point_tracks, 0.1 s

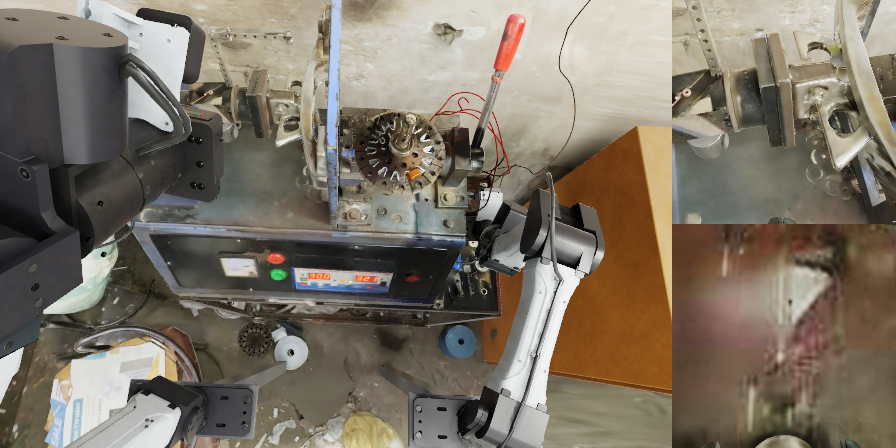R 361 -23 1062, 1 -41 91, 100 2 0, 33. L -129 -97 385, 16 -50 85, 98 20 -7, 0. Camera 710, 0 -28 -96
0: (488.3, 235.3, 0.953)
1: (462.8, 215.1, 1.062)
2: (483.0, 215.5, 1.062)
10: (124.2, 170.4, 0.283)
11: (210.7, 124.2, 0.385)
12: (190.7, 120.3, 0.386)

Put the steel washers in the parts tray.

0: (496.9, 242.1, 0.903)
1: (468.9, 220.5, 1.013)
2: (490.2, 220.9, 1.013)
10: (124.4, 170.1, 0.283)
11: (210.8, 124.2, 0.385)
12: (190.8, 120.3, 0.386)
